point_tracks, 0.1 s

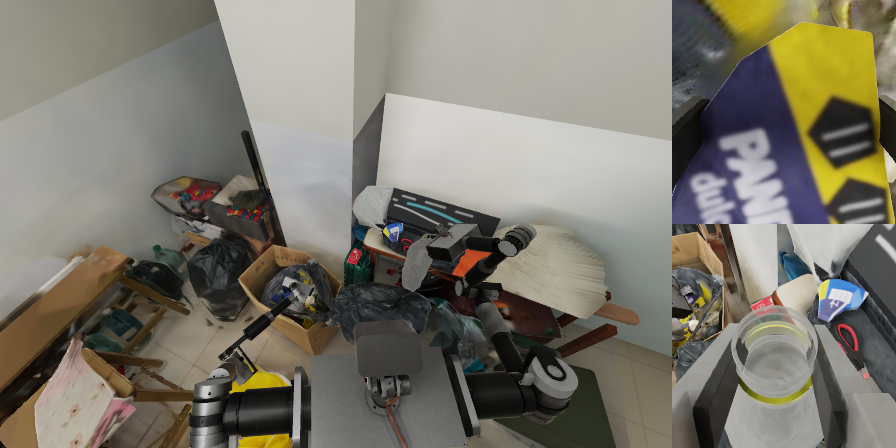R 314 50 976, -43 -3 90, 79 -49 37, 24. L -187 335 1528, 2 19 98, 92 37 -9, 63. Camera 1476, -3 -63 -77
0: (454.2, 241.2, 0.868)
1: (422.0, 241.6, 0.968)
2: (430.4, 235.2, 0.984)
10: (298.2, 286.0, 1.410)
11: (308.7, 288.4, 1.524)
12: (294.7, 282.4, 1.532)

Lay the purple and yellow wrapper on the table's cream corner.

0: (454.2, 241.2, 0.868)
1: (422.4, 241.2, 0.969)
2: (429.9, 235.6, 0.983)
10: (297.6, 285.8, 1.397)
11: (307.9, 288.0, 1.511)
12: (294.3, 282.2, 1.519)
